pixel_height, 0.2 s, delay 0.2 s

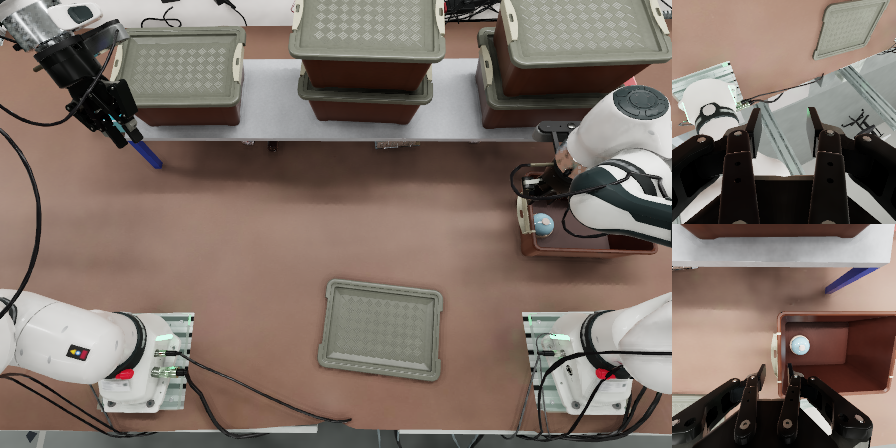R 439 849 345, 5 100 -1, 100 -5 -4, 39. L -393 627 381, 36 76 -54, 89 -45 -2, 40. Camera 1036, -2 95 32, 100 3 0

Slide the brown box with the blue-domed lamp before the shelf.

R540199187500500500501 L127138410499499497499
